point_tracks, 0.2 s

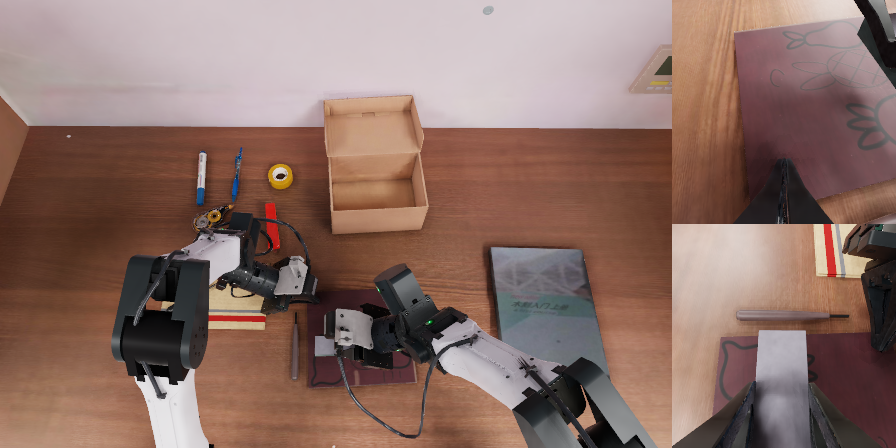R 10 214 853, -70 32 64, 0 -90 44, 33. L -43 149 932, 81 40 43, -18 86 -47, 0. Camera 921, -2 -46 -89
0: (394.2, 332.9, 0.776)
1: (341.9, 359.7, 0.842)
2: (341.7, 329.7, 0.865)
10: (259.3, 278.9, 0.881)
11: (312.7, 305.6, 0.927)
12: (314.8, 295.9, 0.937)

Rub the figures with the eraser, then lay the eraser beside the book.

0: (378.6, 328.4, 0.796)
1: (329.2, 345.8, 0.869)
2: (329.4, 334.8, 0.878)
10: (260.3, 279.4, 0.879)
11: (313.8, 306.2, 0.926)
12: (315.9, 296.5, 0.935)
